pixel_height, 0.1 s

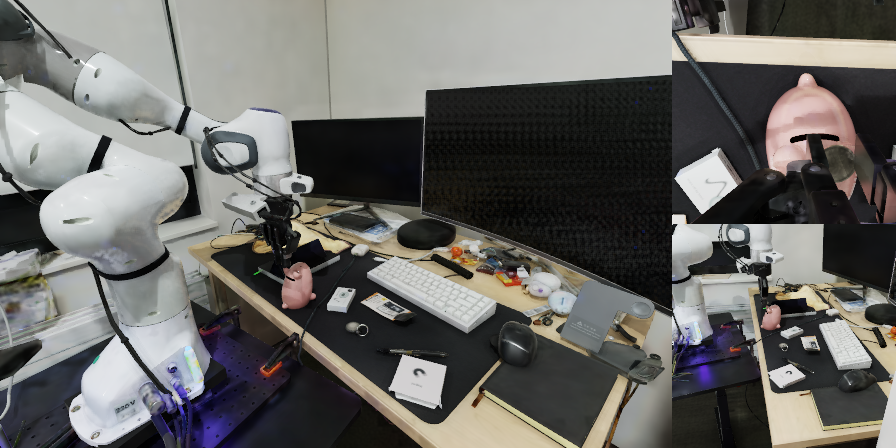R -145 360 734, 0 100 1, -69 -1 73, 22. Camera 488, -2 35 94, 100 4 0

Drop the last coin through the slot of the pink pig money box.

R281278089500500500490
